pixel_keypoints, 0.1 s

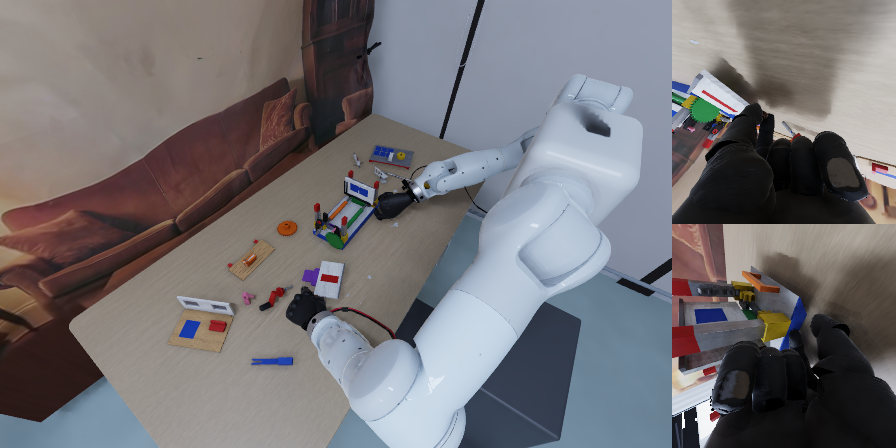R 171 -60 1166, -22 29 93, 89 -34 32, 26, tips 8 -131 189, 6 -165 191, -6 -136 119, 4 -135 105, 26 -135 103. L -62 211 893, 36 -26 90, -93 -18 32, 11, tips 23 142 186, 22 164 183, -2 143 106, 14 142 90, 39 133 86. Camera 843, 0 -67 -75

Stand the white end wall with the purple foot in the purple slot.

R556460500538480499550473502i500501499 L459635497476602495482604499t500500500l500500500
